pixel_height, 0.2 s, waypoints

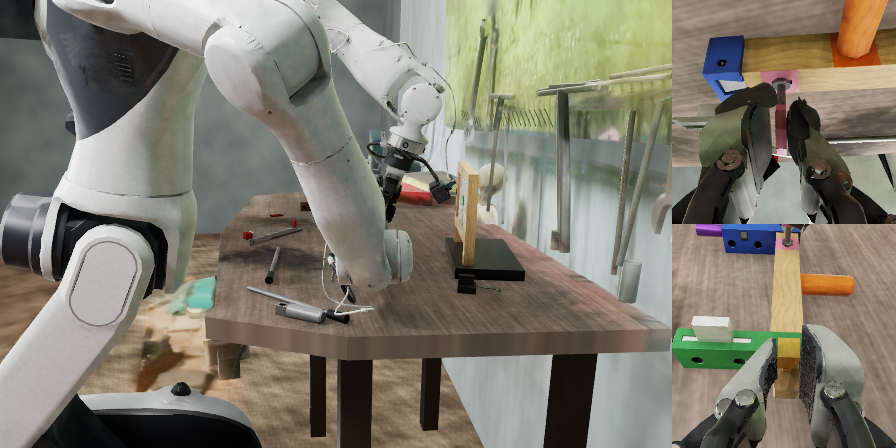R 71 285 1013, 7 18 98, 100 -7 -6, 14. L 89 272 1171, -31 95 4, -13 0 -99, 6. Camera 336, 0 24 97, 100 0 0

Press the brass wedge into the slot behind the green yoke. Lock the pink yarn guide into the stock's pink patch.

R374246048498500500486 L378217064500500500494
